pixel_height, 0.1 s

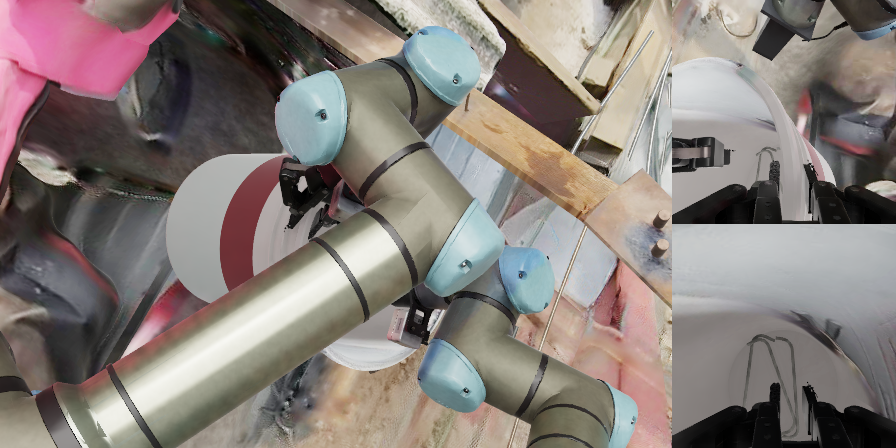R 1 1011 326, -70 68 24, -68 -73 8, 21. L -39 862 349, -45 88 -16, -88 -41 23, 21. Camera 1242, 0 93 37, 100 0 0

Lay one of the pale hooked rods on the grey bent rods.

R331275221501496499499 L304221380500500500479
